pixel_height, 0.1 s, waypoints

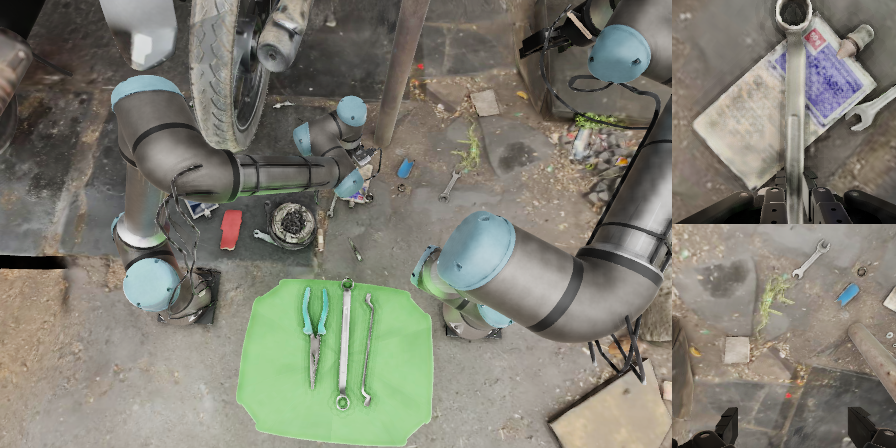R 458 591 640, -11 90 43, -97 -1 -22, 88. L 34 1031 607, -5 100 7, -81 0 -59, 17. Camera 1049, 1 93 36, 100 -1 0

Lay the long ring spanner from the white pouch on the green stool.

R540051459500500500500 L343162044500501499483
